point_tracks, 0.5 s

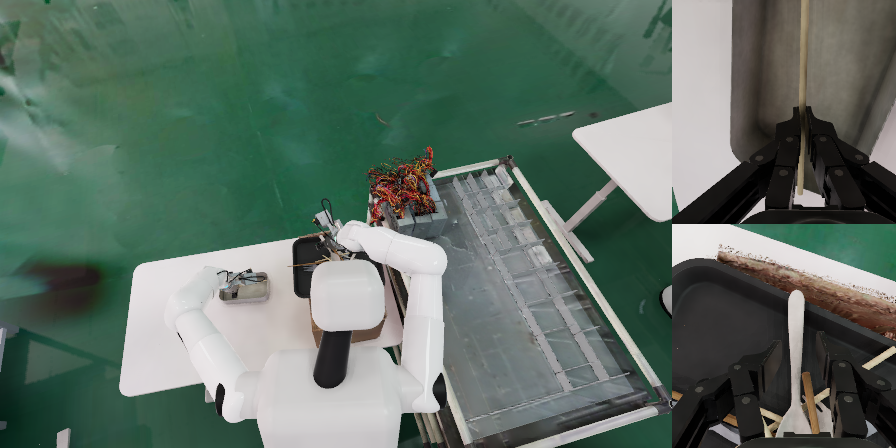R -38 68 1417, -24 8 97, 87 -43 25, 28. L -444 281 1610, -7 25 96, 24 94 -23, 4. Camera 1581, -2 -52 -85
0: (333.5, 240.1, 1.301)
1: (321.0, 243.9, 1.411)
2: (331.6, 238.6, 1.423)
10: (231.2, 284.3, 1.494)
11: (237.4, 289.4, 1.607)
12: (236.5, 284.2, 1.612)

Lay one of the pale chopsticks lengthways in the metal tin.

0: (331.7, 241.7, 1.332)
1: (319.5, 245.3, 1.442)
2: (329.8, 240.1, 1.454)
10: (233.8, 287.8, 1.530)
11: (239.8, 292.5, 1.643)
12: (239.0, 288.2, 1.648)
